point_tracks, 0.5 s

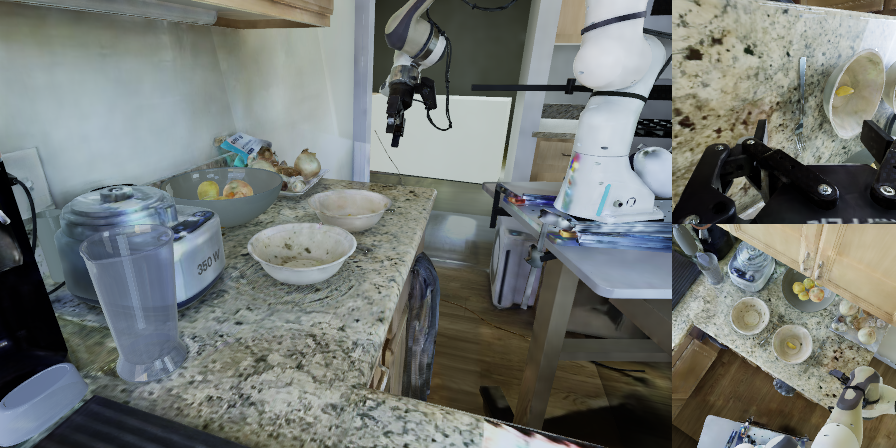R 161 -240 1182, -20 96 -19, -29 -25 -93, 89. Camera 384, 0 -93 -37
0: (399.3, 103.0, 1.205)
1: (394.9, 148.5, 1.232)
2: (388.8, 132.1, 1.132)

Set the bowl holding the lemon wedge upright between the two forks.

done
